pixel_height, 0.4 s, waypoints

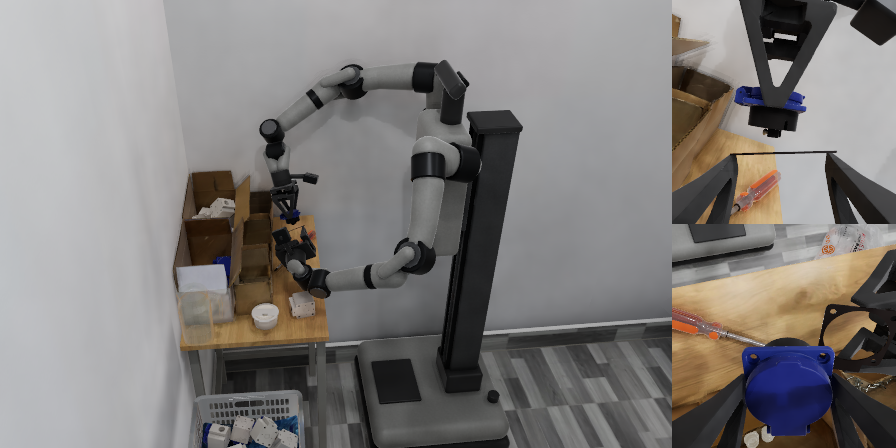R -137 1081 1639, 24 91 -35, -11 -33 -94, 49. L -121 1107 1568, -6 -16 98, 91 -41 -1, 56. Camera 1247, 0 56 83, 100 0 0

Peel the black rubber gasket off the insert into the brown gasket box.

R290213151511497505458 L297233137502498488497
